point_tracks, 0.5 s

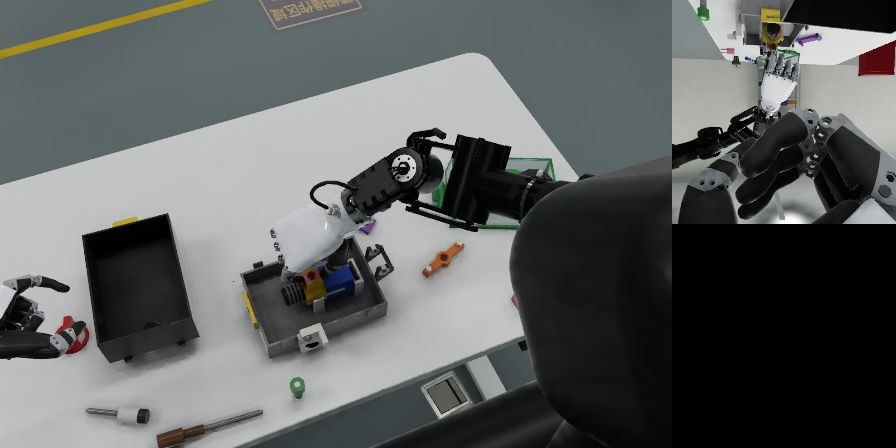R -36 83 1027, 5 81 58, -96 20 -19, 21, tips -67 116 185, -76 163 204, -73 119 151, -92 124 140, -112 129 130. L -319 101 807, 82 -26 51, -53 -70 48, 50, tips 48 106 185, 51 189 195, 53 126 143, 74 131 135, 94 134 126. Camera 968, 0 -56 -83
0: (306.0, 213.8, 0.957)
1: (325.2, 275.3, 1.031)
2: (299.2, 281.1, 1.023)
3: (-0.067, 0.116, 0.185)
4: (-0.076, 0.163, 0.204)
5: (-0.073, 0.119, 0.151)
6: (-0.092, 0.124, 0.140)
7: (-0.112, 0.129, 0.130)
10: (-40.1, 343.6, 0.746)
11: (60.8, 286.6, 0.824)
12: (80.3, 330.8, 0.790)
13: (0.048, 0.106, 0.185)
14: (0.051, 0.189, 0.195)
15: (0.053, 0.126, 0.143)
16: (0.074, 0.131, 0.135)
17: (0.094, 0.134, 0.126)

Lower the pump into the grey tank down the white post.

0: (304.4, 214.1, 0.958)
1: (317.4, 277.1, 1.030)
2: (304.7, 279.9, 1.026)
3: (-0.067, 0.115, 0.185)
10: (-40.4, 343.4, 0.746)
11: (59.9, 284.9, 0.825)
12: (80.7, 332.2, 0.789)
